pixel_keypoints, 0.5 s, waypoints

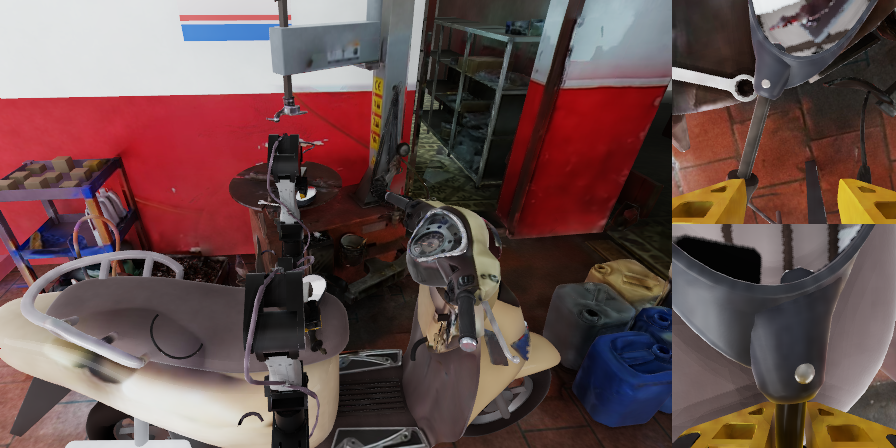R -66 277 1018, 31 57 76, 94 -29 -17, 10. L -165 -119 1546, -1 61 79, 99 12 -7, 38. Camera 817, 0 -85 -53

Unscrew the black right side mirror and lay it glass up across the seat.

R458625500468654501484648499 L456425518463461509454459511
